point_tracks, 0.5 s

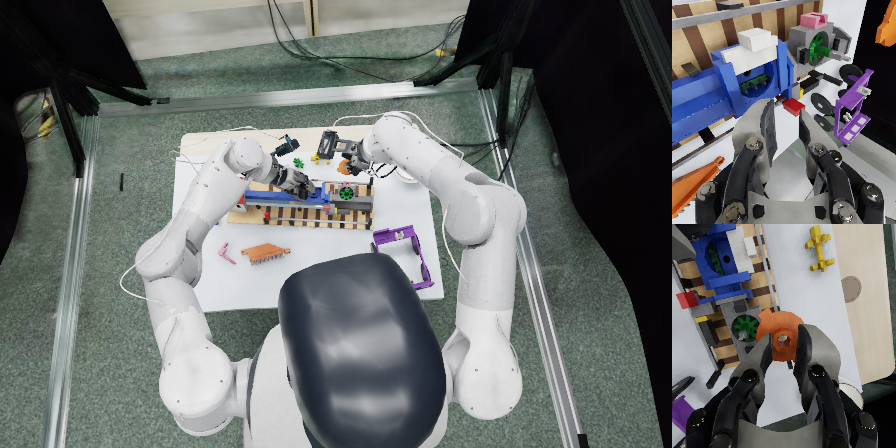R 33 -166 1196, -39 10 91, 27 -94 22, 19. L -71 -95 1218, 68 28 68, 73 -18 -66, 19. Camera 1235, 0 -34 -94
0: (368.0, 153.0, 1.087)
1: (346.2, 170.4, 1.192)
2: (349.9, 157.7, 1.201)
10: (278.0, 175.3, 1.137)
11: (315.6, 188.7, 1.205)
12: (306.1, 192.0, 1.231)

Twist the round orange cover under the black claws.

0: (373.7, 163.0, 1.078)
1: (348.6, 180.0, 1.178)
2: (348.2, 173.0, 1.181)
10: (278.0, 175.2, 1.137)
11: (315.6, 188.7, 1.205)
12: (306.2, 191.9, 1.231)
